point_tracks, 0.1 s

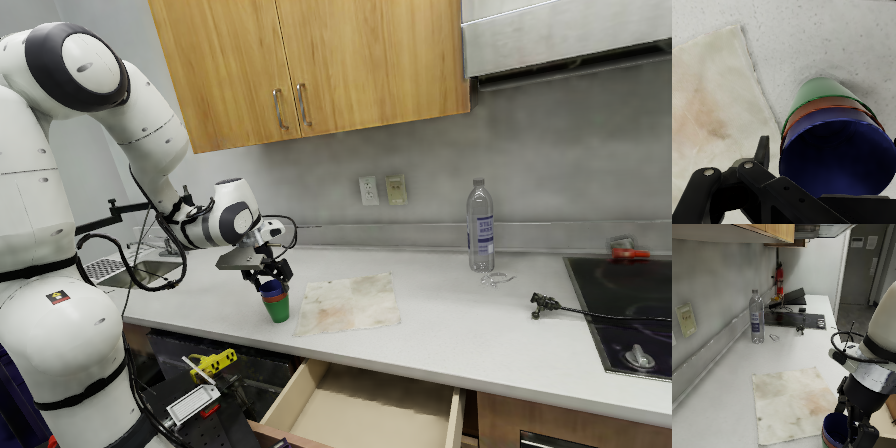R -179 193 955, 23 87 44, -92 5 39, 88. Camera 542, -17 -94 -31
0: (259.8, 256.7, 0.902)
1: (289.9, 291.7, 0.934)
2: (258.0, 290.5, 0.976)

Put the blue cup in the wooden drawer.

0: (262.4, 250.4, 0.918)
1: (289.1, 288.5, 0.936)
2: (257.3, 287.4, 0.977)
